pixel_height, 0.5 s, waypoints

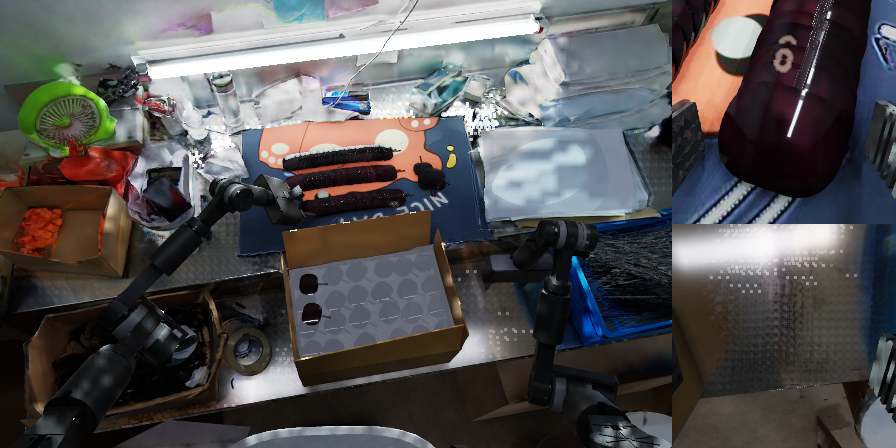R 407 1141 433, 0 100 0, 100 0 1, 80. L -104 1138 661, 62 74 25, 45 -7 -89, 69. Camera 1314, -1 88 47, 100 2 0

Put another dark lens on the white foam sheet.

R504284173500500500500 L304208168500500500498
